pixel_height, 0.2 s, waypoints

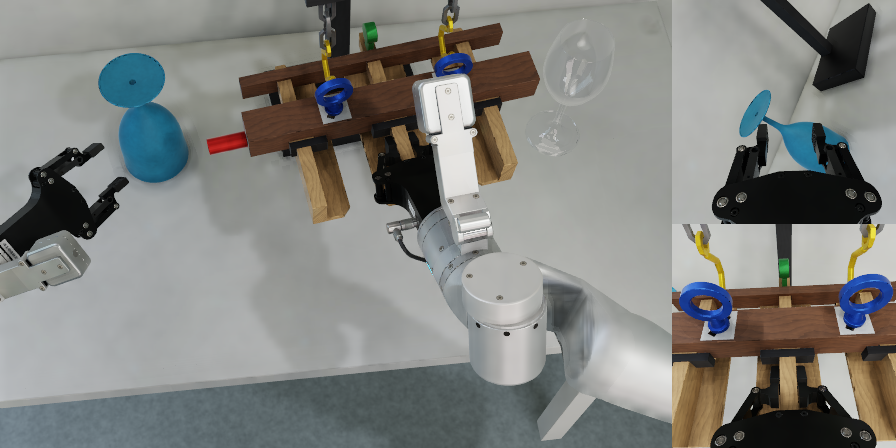R 65 779 475, -22 44 87, 97 0 25, 14. L -251 874 505, 63 9 77, 47 75 -47, 39. Camera 1040, 0 89 45, 100 0 0

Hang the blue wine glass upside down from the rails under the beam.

R399134263501501501486 L106171155497493484501
